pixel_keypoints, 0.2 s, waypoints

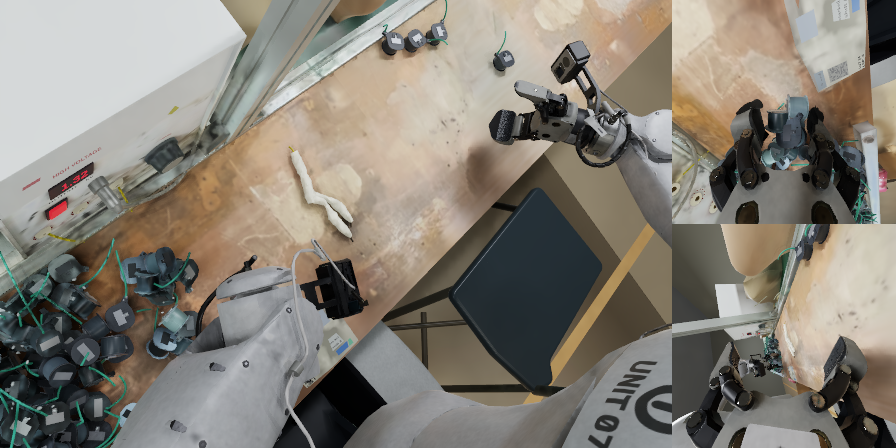R 260 -189 874, -96 -28 6, -3 27 96, 120. L -101 127 729, -15 13 98, 26 96 -9, 57. Camera 764, 40 -19 -90

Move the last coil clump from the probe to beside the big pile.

R735354500677289500649353500 L412665501416677503409637498
